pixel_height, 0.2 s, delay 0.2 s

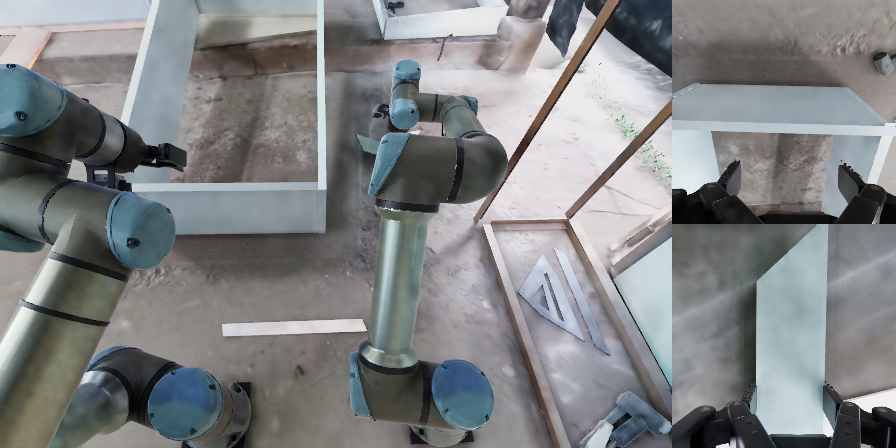R 201 901 898, 2 100 -1, 48 0 88, 62. L -339 509 472, -1 86 50, -100 0 -3, 88. Camera 936, 0 83 56, 100 0 0

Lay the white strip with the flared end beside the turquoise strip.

R394160076500495500460
